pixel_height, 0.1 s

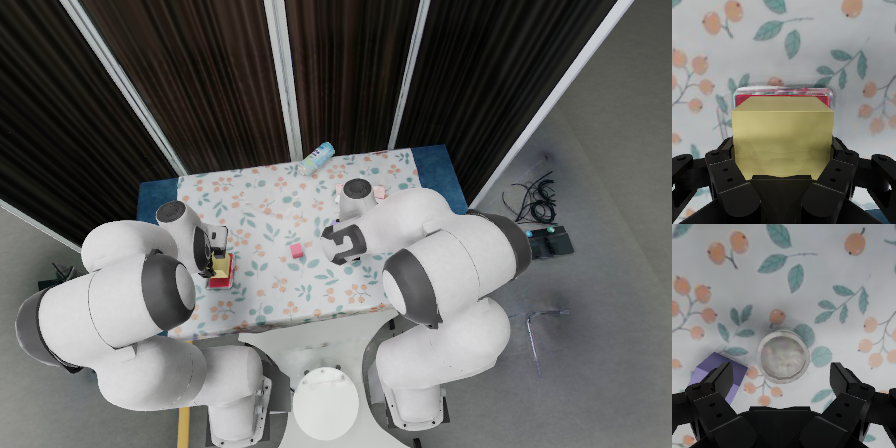R 43 1080 482, 0 100 -1, 8 -1 -100, 85. L -399 1083 425, 0 100 0, 3 0 -100, 68. Camera 1173, -1 89 46, 100 1 0

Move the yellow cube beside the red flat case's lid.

R353245087500500500500 L214262083500500500461
